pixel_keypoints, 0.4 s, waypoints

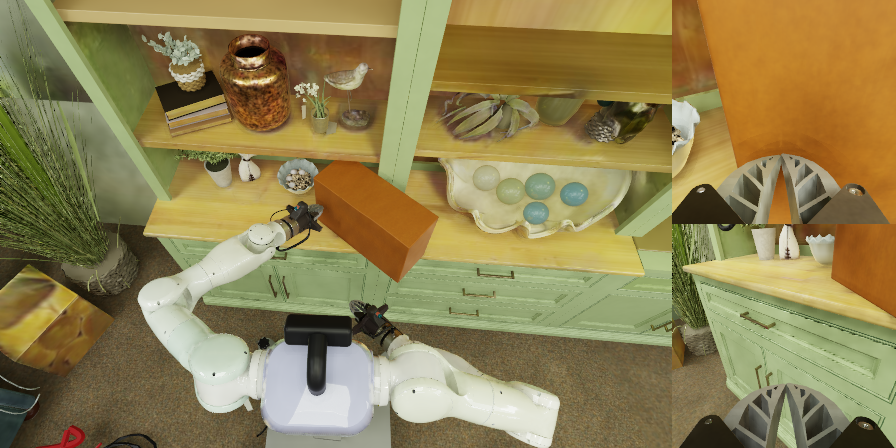R 57 266 1284, -59 -44 68, 79 -48 37, 0. L -57 -59 1360, 58 -42 69, 78 53 -34, 0. Camera 1252, 0 -53 -85

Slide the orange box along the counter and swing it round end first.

R527632500505601503509596502 L465468529490453525486448525
